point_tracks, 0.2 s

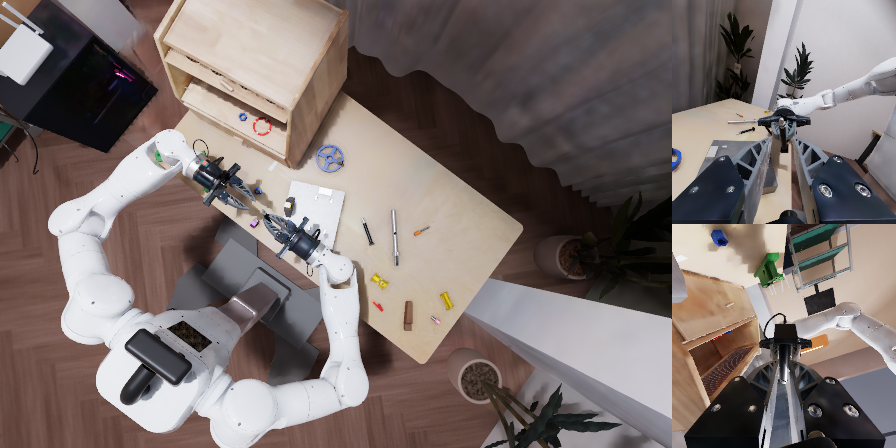R -194 -13 1066, -78 -62 -7, -55 74 -38, 12. L -253 -58 1045, 80 59 9, -53 77 -36, 24. Camera 1280, 0 -5 -100
0: (301.7, 244.7, 1.075)
1: (272.5, 215.4, 1.072)
2: (265.8, 223.4, 1.060)
10: (212.4, 178.2, 1.034)
11: (242.6, 209.4, 1.037)
12: (252.1, 197.8, 1.053)

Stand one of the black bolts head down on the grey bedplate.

0: (299.8, 243.7, 1.073)
1: (268.7, 216.3, 1.067)
2: (264.5, 221.5, 1.060)
10: (212.3, 178.2, 1.035)
11: (242.6, 209.3, 1.038)
12: (252.0, 197.8, 1.053)
